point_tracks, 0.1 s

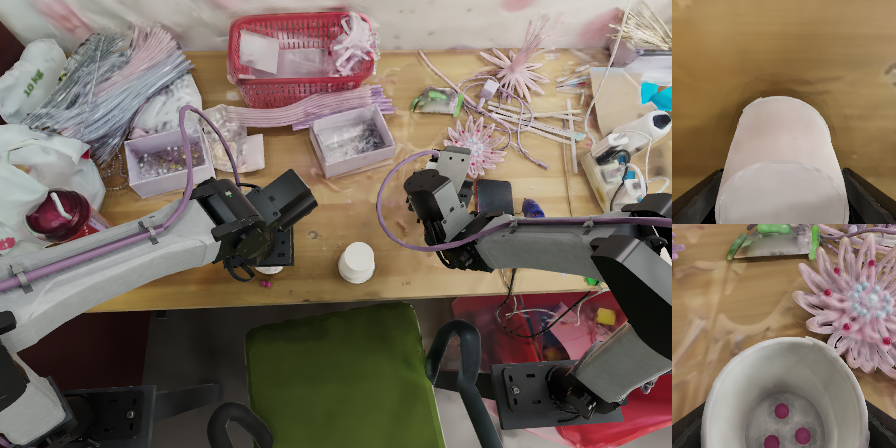R 200 -94 744, 16 -60 78, 98 17 -7, 56. L -125 47 661, -4 20 98, 100 -4 5, 58. Camera 707, 3 -35 -94
0: (440.3, 211.4, 0.650)
1: (417.9, 173.3, 0.747)
2: (456.5, 179.6, 0.741)
10: (252.7, 240.3, 0.544)
11: (287.1, 250.2, 0.663)
12: (242.1, 251.9, 0.659)

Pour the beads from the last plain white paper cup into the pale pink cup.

0: (439.5, 226.9, 0.601)
1: (419.9, 183.9, 0.698)
2: (457.8, 191.3, 0.691)
10: (252.7, 240.4, 0.544)
11: (284.8, 250.3, 0.663)
12: (244.1, 251.9, 0.659)
